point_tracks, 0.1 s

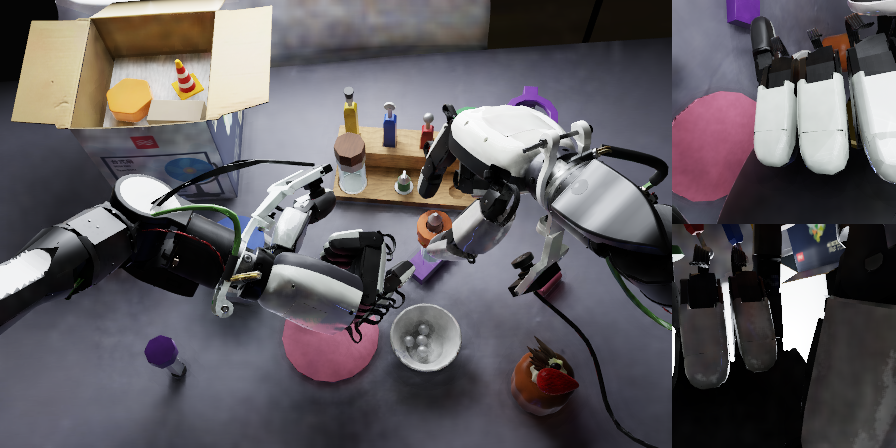R 97 -9 693, -83 35 45, 11 87 -48, 48, tips 39 108 69, 43 36 75, 22 73 5, 37 71 -9, 48 71 -25. L 35 12 742, 30 -8 95, 74 65 -18, 87, tips 39 -130 73, 40 -17 78, 22 -72 11, 34 -72 -3, 47 -70 -18. Camera 712, -8 -47 -88
0: (554.1, 167.9, 0.639)
1: (429.5, 185.4, 0.709)
2: (441.6, 245.7, 0.677)
3: (0.039, 0.108, 0.069)
4: (0.043, 0.036, 0.075)
5: (0.022, 0.073, 0.005)
6: (0.037, 0.071, -0.009)
7: (0.048, 0.071, -0.025)
10: (334.3, 248.3, 0.628)
11: (408.2, 269.5, 0.732)
12: (331.5, 202.6, 0.751)
13: (0.039, -0.130, 0.073)
14: (0.040, -0.017, 0.078)
15: (0.022, -0.072, 0.011)
16: (0.034, -0.072, -0.003)
17: (0.047, -0.070, -0.018)

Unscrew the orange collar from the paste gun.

0: (552.5, 171.1, 0.644)
1: (429.0, 188.7, 0.713)
2: (440.8, 247.5, 0.682)
3: (0.039, 0.107, 0.069)
10: (338.3, 247.2, 0.631)
11: (413.0, 269.9, 0.735)
12: (333.2, 200.3, 0.755)
14: (0.040, -0.018, 0.078)
